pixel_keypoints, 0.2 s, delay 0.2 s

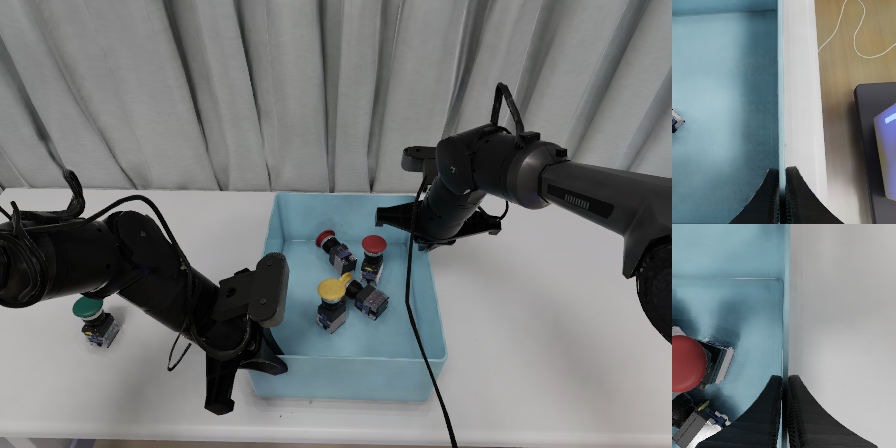R 129 25 661, -6 43 90, 100 7 3, 3. L -68 157 519, 54 61 57, -1 69 -72, 3. Camera 556, 1 -75 -66

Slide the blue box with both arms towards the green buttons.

R596457499568512501581514502 L349627502427717503429694497
